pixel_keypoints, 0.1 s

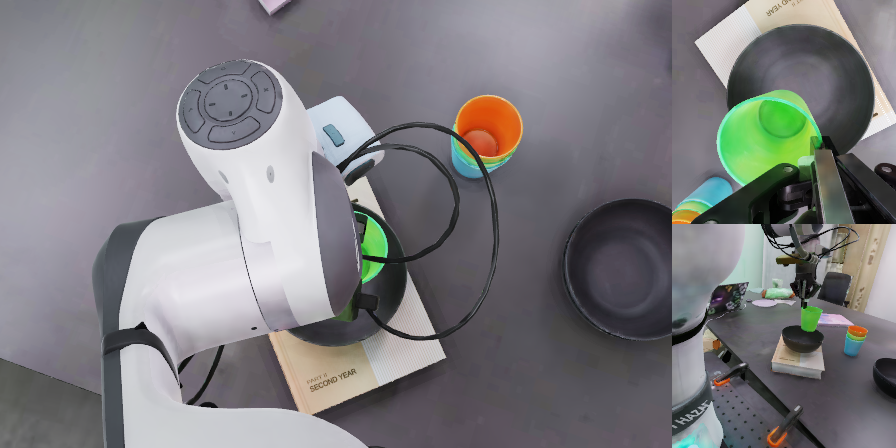R -24 16 865, 13 26 96, -97 -15 17, 3. Camera 1061, 0 -22 -98

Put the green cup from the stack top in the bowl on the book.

R444482505476529505459525504
